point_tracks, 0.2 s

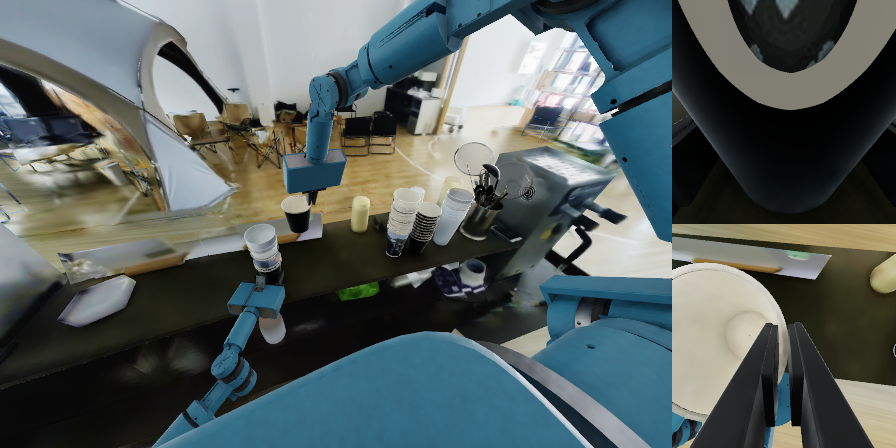R -72 -70 624, -17 52 84, 92 -22 32, 5. L -225 173 757, 11 -50 86, 99 8 -8, 67. Base. Head -23 40. Camera 645, 1 -77 -64
0: (314.6, 169.2, 0.523)
1: (306.7, 200.5, 0.620)
2: (315.2, 198.9, 0.628)
10: (256.9, 301.8, 0.654)
11: (283.5, 275.1, 0.754)
12: (259.1, 272.8, 0.761)
base: (0.000, 0.000, 0.000)
head: (-0.401, 0.697)

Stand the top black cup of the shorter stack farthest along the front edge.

0: (327.3, 180.9, 0.546)
1: (320.1, 208.5, 0.646)
2: (328.0, 207.7, 0.651)
10: (256.9, 301.8, 0.654)
11: (283.1, 275.0, 0.754)
12: (259.7, 272.8, 0.761)
head: (-0.400, 0.695)
